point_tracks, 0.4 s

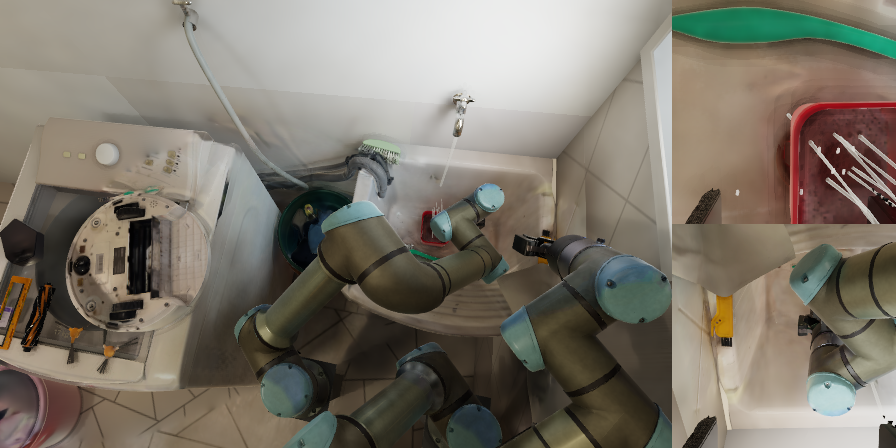R 410 37 778, 18 -14 97, -97 -16 16, 88. L 392 9 1346, -3 25 97, -99 -16 1, 80. Camera 1391, -10 -35 -93
0: (572.0, 256.8, 0.661)
1: (577.5, 247.6, 0.770)
2: (518.7, 238.4, 0.787)
10: (465.1, 216.9, 1.230)
11: (438.1, 224.2, 1.347)
12: (467.6, 229.1, 1.346)

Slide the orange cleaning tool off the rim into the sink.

10: (462.0, 208.1, 1.129)
11: (433.9, 218.0, 1.248)
12: (468.8, 223.0, 1.241)
